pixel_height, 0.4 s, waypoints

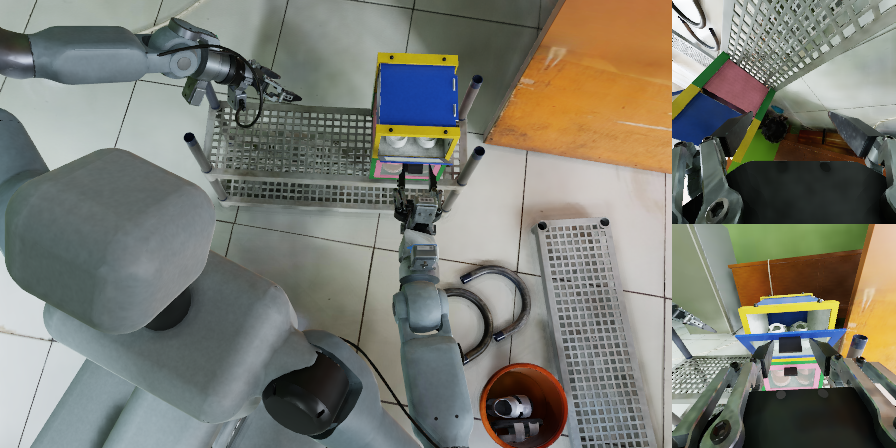R 165 1064 443, 5 15 99, 100 0 -5, 51. L -104 1132 668, 69 71 15, -54 36 77, 99. Camera 1521, 0 96 29, 100 0 0

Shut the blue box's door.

R417150474501500500499 L290088389500500500501
